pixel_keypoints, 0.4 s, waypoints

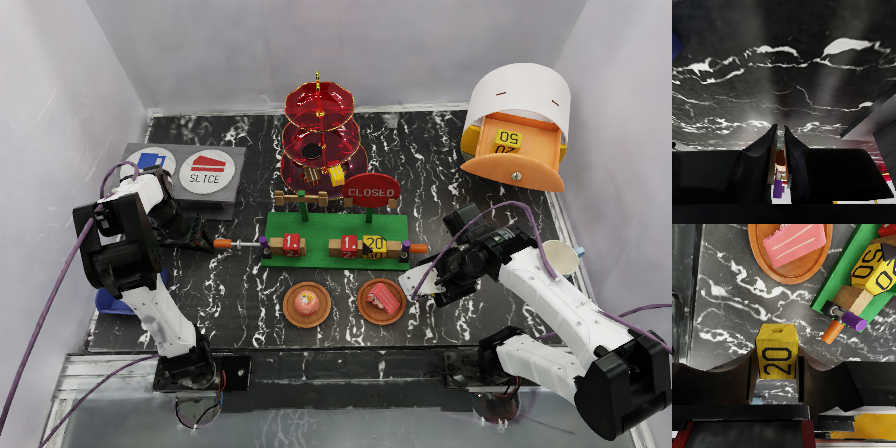R 225 121 910, -37 41 83, -40 -88 26, 42. L -314 58 1045, 14 54 83, 5 -84 54, 5. Camera 940, -2 -51 -86

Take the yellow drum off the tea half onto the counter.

R633560575611619550598591556 L352495500374531498372540502
